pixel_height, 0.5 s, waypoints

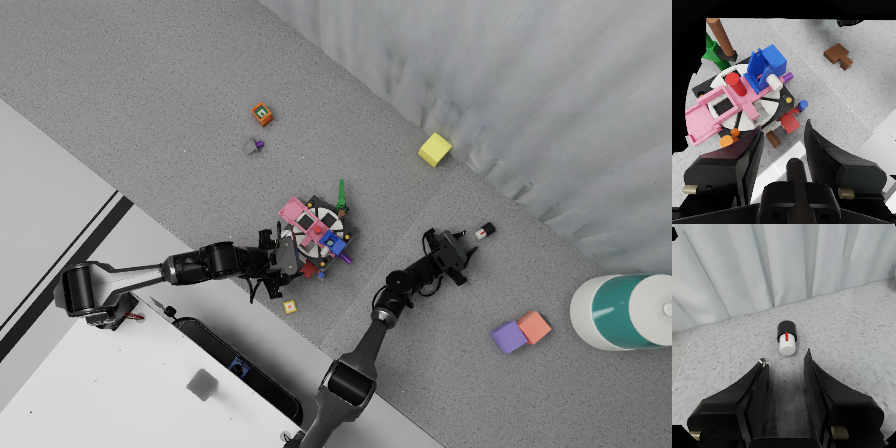R 322 1484 201, 77 37 52, 54 5 -84, 36. L -84 1385 141, 56 82 10, 18 0 -98, 45. Camera 1503, 1 99 16, 100 -1 0

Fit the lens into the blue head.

R471240042500500491501 L292264119500500500499
